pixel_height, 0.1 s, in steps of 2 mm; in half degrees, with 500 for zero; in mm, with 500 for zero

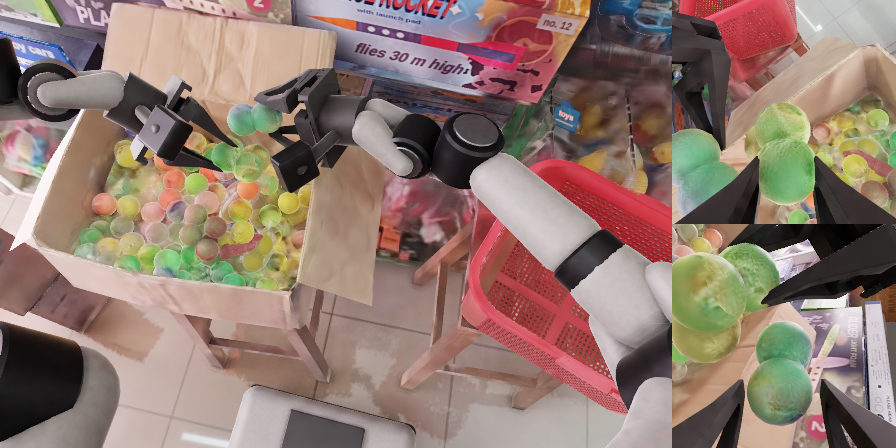R -86 512 376, -86 37 35, -24 -90 37, 50. L -146 521 325, 72 68 -14, -55 42 -72, 31. Camera 1558, -1 91 40, 100 1 0

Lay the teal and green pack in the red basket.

R269116522500500500457 L221154518500500500469
